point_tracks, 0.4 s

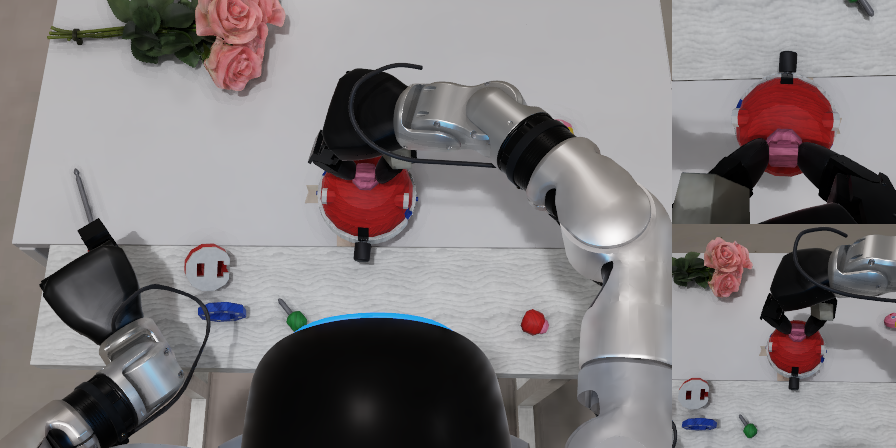R 31 -56 798, 8 42 90, -100 -2 10, 18, tips -8 64 126, -12 91 123, -48 36 55. L -250 51 846, -15 -13 98, -32 -93 -17, 37, tips 20 61 125, 19 105 130, 51 47 52. Camera 845, -6 -35 -93
0: (360.0, 106.0, 0.690)
1: (383.8, 170.7, 0.796)
2: (347.2, 170.0, 0.800)
3: (-0.008, 0.064, 0.126)
4: (-0.012, 0.091, 0.123)
5: (-0.048, 0.036, 0.055)
10: (92.8, 292.7, 0.728)
11: (101.4, 245.9, 0.841)
12: (120.3, 292.8, 0.851)
13: (0.020, 0.061, 0.125)
14: (0.019, 0.105, 0.130)
15: (0.051, 0.047, 0.052)

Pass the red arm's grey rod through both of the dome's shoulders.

0: (359.8, 105.9, 0.690)
1: (375.0, 170.4, 0.797)
2: (356.0, 170.1, 0.799)
4: (-0.013, 0.091, 0.123)
10: (86.2, 291.6, 0.732)
11: (86.0, 246.6, 0.843)
12: (123.3, 288.4, 0.856)
13: (0.020, 0.062, 0.125)
14: (0.019, 0.104, 0.130)
